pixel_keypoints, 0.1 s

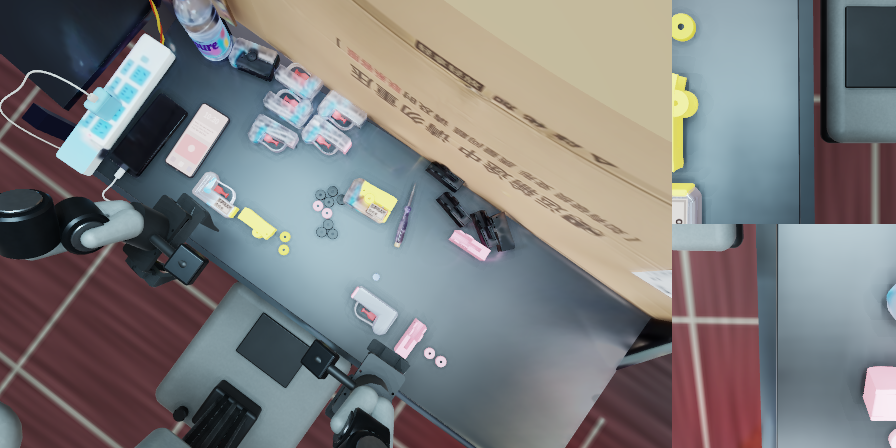R 48 255 714, 0 7 100, 57 -82 6, 88. L -228 42 693, 38 34 86, -59 81 -6, 89. Camera 834, -1 -8 -100

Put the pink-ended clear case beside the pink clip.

R534766500510772499549688500 L303501500339581500382496500
